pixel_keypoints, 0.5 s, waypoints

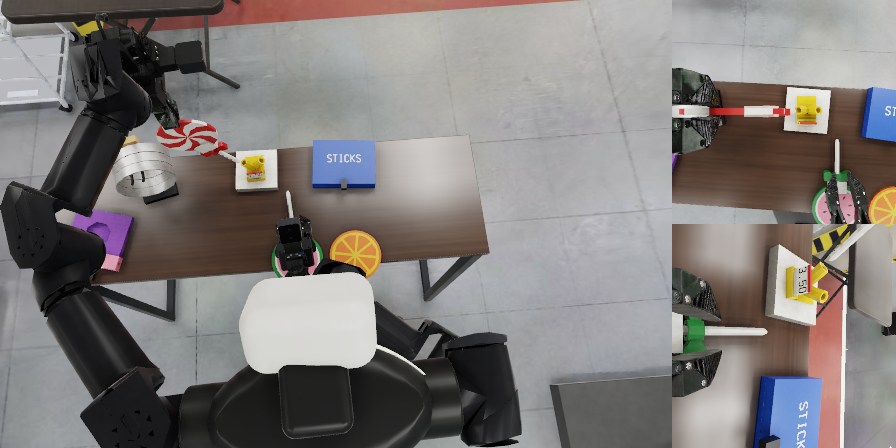R -109 -10 1277, -12 -57 81, 99 -16 3, 31. L -341 -215 1063, 9 29 95, 14 94 -30, 7. Camera 1269, -1 -30 -95

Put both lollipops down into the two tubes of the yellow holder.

R458539500448497500464494500 L317304500342355501341343499
